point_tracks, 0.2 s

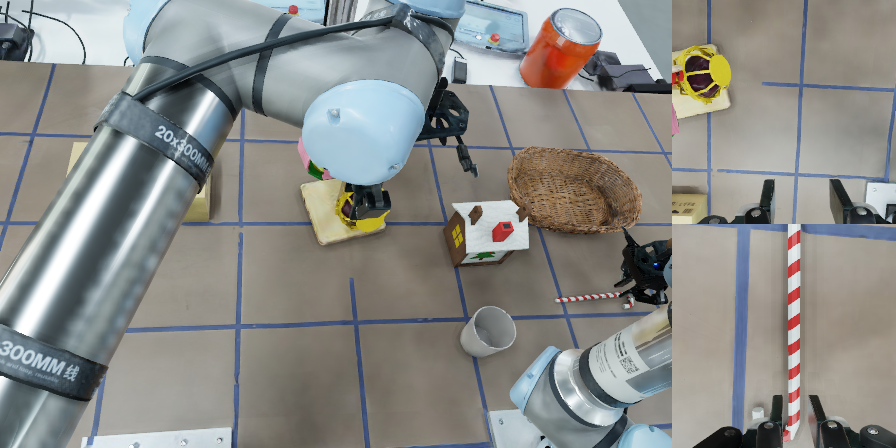R 653 148 1088, -14 50 86, -15 -87 48, 21. L 26 -32 632, -14 50 85, 15 86 -49, 40. Camera 954, 14 -50 -86
0: (661.8, 267.0, 0.985)
1: (627.3, 297.6, 1.078)
2: (619.6, 280.8, 1.097)
10: (374.5, 139.9, 0.530)
11: (359.8, 218.8, 0.617)
12: (352.0, 180.9, 0.646)

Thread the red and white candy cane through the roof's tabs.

0: (654.5, 270.8, 1.001)
1: (621.6, 301.5, 1.093)
2: (613.2, 283.2, 1.114)
10: (374.7, 139.7, 0.529)
11: (359.8, 218.3, 0.617)
12: (352.1, 180.9, 0.646)
